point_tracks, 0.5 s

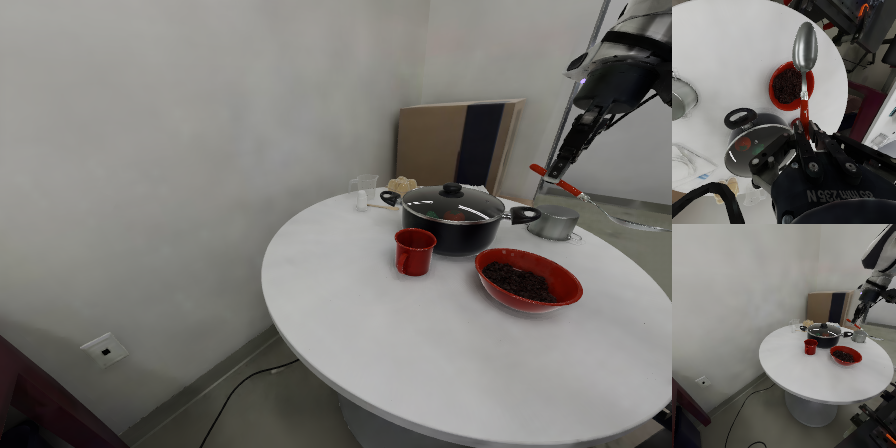R 381 -85 404, -32 88 35, -70 3 -72, 15. Camera 370, -7 -88 -47
0: (602.6, 102.7, 0.362)
1: (553.5, 176.8, 0.416)
2: (553.1, 174.4, 0.391)

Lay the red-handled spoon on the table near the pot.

0: (613.0, 131.9, 0.383)
1: (573.8, 201.0, 0.428)
2: (569.5, 200.0, 0.418)
